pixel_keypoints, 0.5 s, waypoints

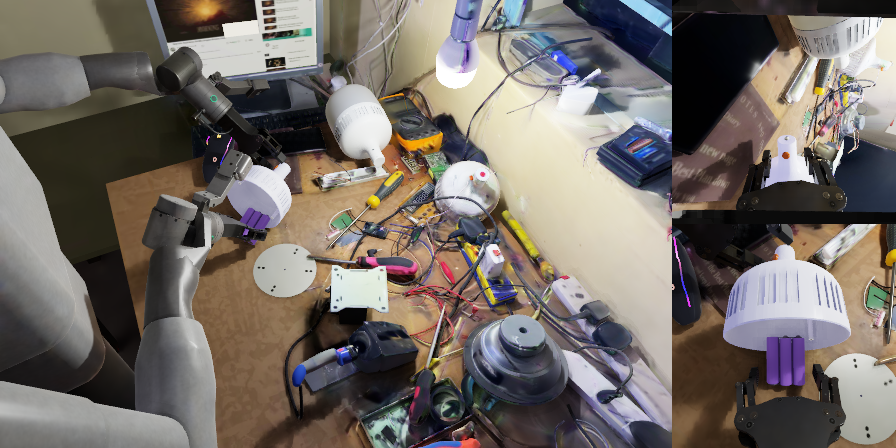R -181 6 989, 26 2 97, 90 35 -25, 72. L -131 -131 1044, 69 65 32, 61 -27 -74, 46. Camera 825, 0 -61 -80

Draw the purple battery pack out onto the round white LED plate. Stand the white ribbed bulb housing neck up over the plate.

R384503517393492515433515515 L400354504450407504434424503
